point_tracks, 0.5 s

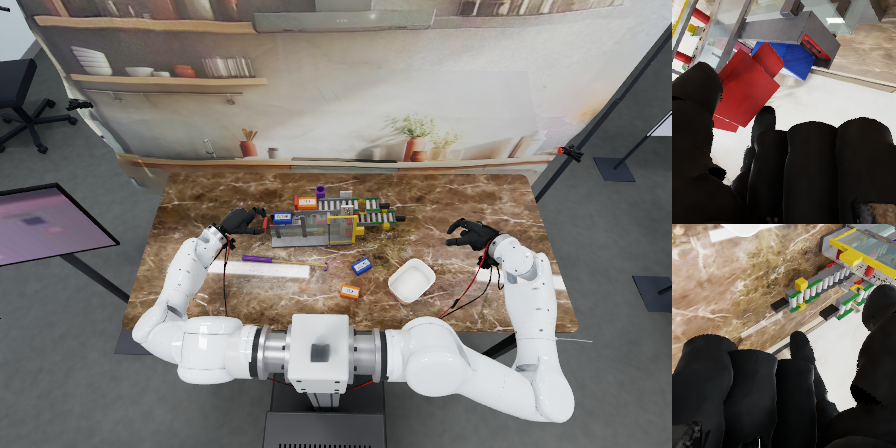R 364 52 1136, -93 4 36, -31 46 -84, 51, tips -8 -107 213, 5 -178 200, -24 -127 100, -12 -128 91, 9 -120 81. L -266 0 1300, 90 24 37, 10 -92 37, 39, tips -31 118 205, -18 163 198, -28 125 101, -16 123 93, 2 118 87. Camera 1264, 0 -53 -85
0: (493.3, 239.4, 1.093)
1: (452.1, 235.0, 1.166)
2: (451.2, 246.1, 1.107)
3: (-0.008, -0.107, 0.213)
4: (0.005, -0.178, 0.200)
5: (-0.024, -0.127, 0.100)
6: (-0.012, -0.128, 0.091)
7: (0.009, -0.120, 0.081)
10: (228.4, 215.7, 1.256)
11: (263.4, 216.6, 1.311)
12: (260.7, 231.6, 1.289)
13: (-0.031, 0.118, 0.205)
14: (-0.018, 0.163, 0.198)
15: (-0.028, 0.125, 0.101)
16: (-0.016, 0.123, 0.093)
17: (0.002, 0.118, 0.087)

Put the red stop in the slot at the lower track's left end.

0: (493.3, 239.4, 1.093)
1: (452.2, 235.0, 1.166)
2: (451.3, 246.1, 1.107)
10: (231.5, 209.9, 1.291)
11: (265.8, 208.4, 1.337)
12: (264.9, 220.2, 1.313)
13: (-0.032, 0.119, 0.205)
14: (-0.018, 0.164, 0.198)
